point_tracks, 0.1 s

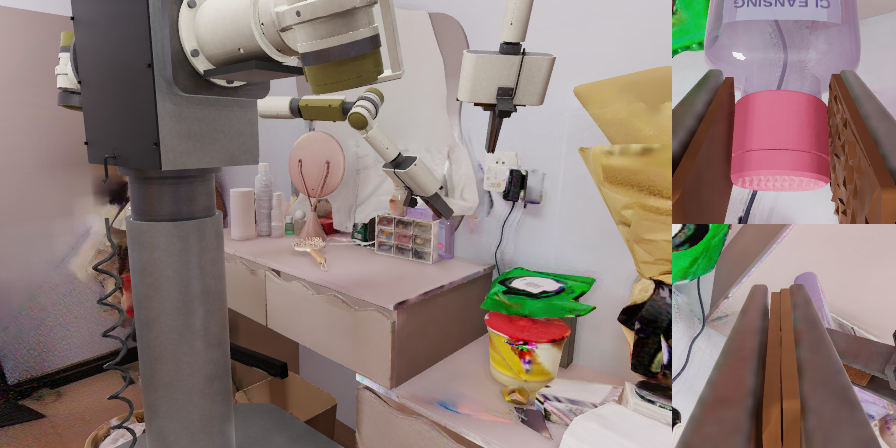R 296 -151 857, -2 86 51, -99 -7 8, 0. L 254 -29 1058, 68 66 32, -29 -16 94, 23. Camera 322, 0 -98 -19
0: (503.8, 80.5, 0.796)
1: (496.0, 145.1, 0.856)
2: (485.3, 144.5, 0.858)
10: (411.6, 176.7, 1.020)
11: (439.0, 210.7, 1.078)
12: (448.4, 213.1, 1.038)

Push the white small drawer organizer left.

0: (505.3, 61.7, 0.776)
1: (504.3, 131.4, 0.818)
2: (492.7, 131.3, 0.824)
10: (423.2, 182.1, 1.050)
11: (451.5, 215.5, 1.098)
12: (456.0, 216.7, 1.079)
